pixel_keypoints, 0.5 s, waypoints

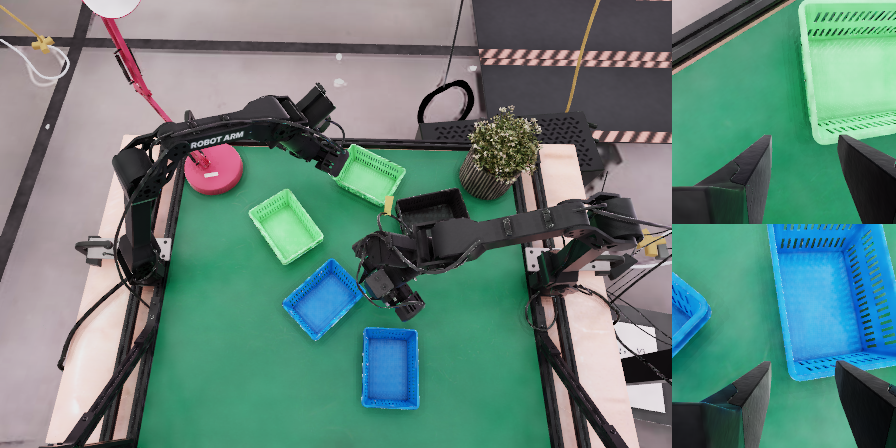R 69 134 914, -51 46 73, -56 -82 13, 35. L -32 -151 1033, 37 18 91, 79 46 -41, 35. Camera 1004, 0 -38 -92

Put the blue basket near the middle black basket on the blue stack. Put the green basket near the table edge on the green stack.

R535593504514646501494613500 L484380531518398527496387528
